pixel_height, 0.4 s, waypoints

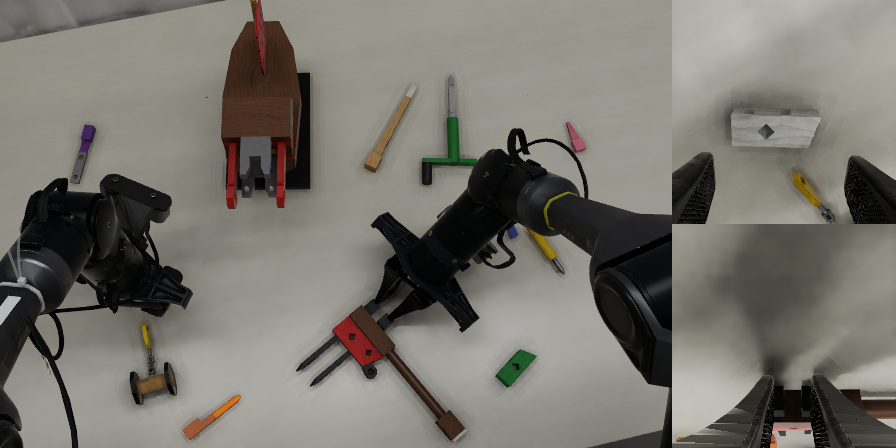R 68 888 209, -50 77 -39, 62 0 -79, 19. L -232 847 220, 1 100 -1, 92 -1 -40, 70. Camera 904, 0 94 33, 100 0 0

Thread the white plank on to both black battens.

R392304017500500500499 L142293016501501501499
